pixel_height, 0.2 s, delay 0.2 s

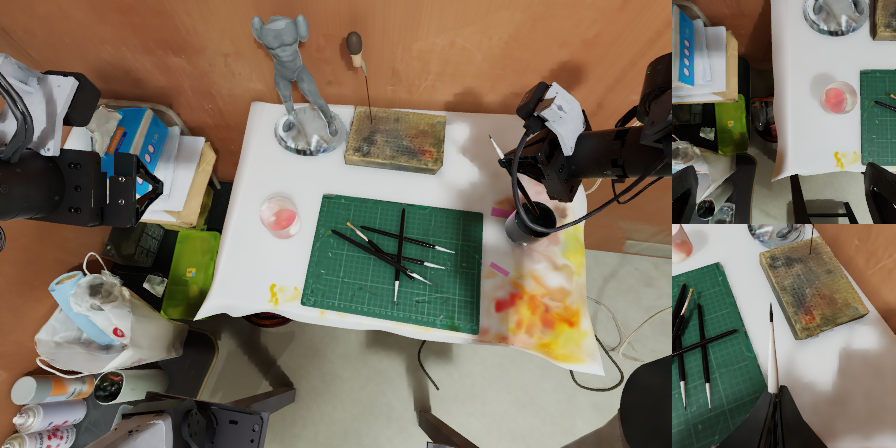R 214 471 274, -61 70 37, 54 2 84, 4. L -275 337 188, 7 88 47, 99 0 -15, 98. Camera 638, -7 93 36, 100 8 0

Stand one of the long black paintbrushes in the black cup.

R511177127501501499496 L111183301
